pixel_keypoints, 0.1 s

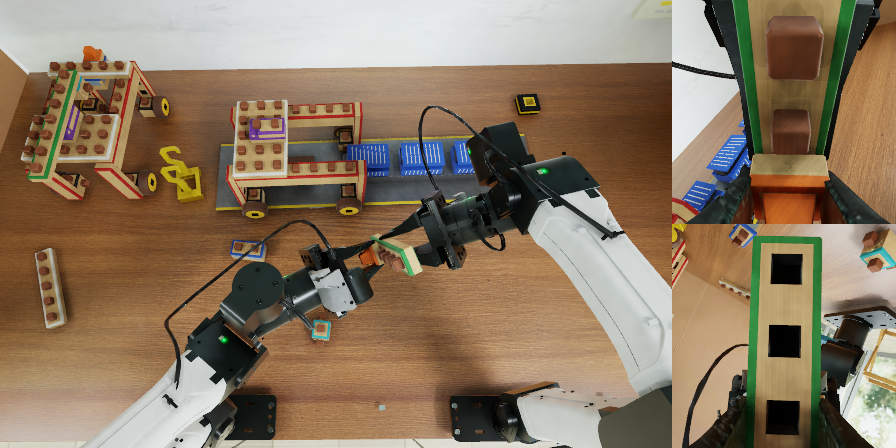R 84 32 590, -83 32 46, 39 92 7, 31. L 50 47 585, 86 -40 30, 40 91 7, 30. Camera 785, -1 -36 -93

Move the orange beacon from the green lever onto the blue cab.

R654481510574506538578524534 L454609524526561533521543537
